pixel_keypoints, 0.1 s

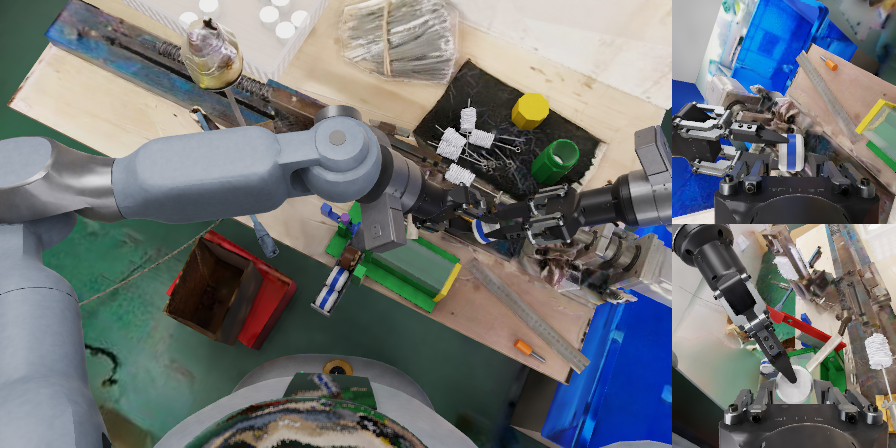R 235 2 838, -80 18 58, 36 -64 68, 41. L 215 1 838, 72 25 65, -70 30 65, 41. Camera 1044, 0 -27 -96

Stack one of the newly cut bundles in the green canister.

R741479500655518504659486495 L589465489621508491659489487
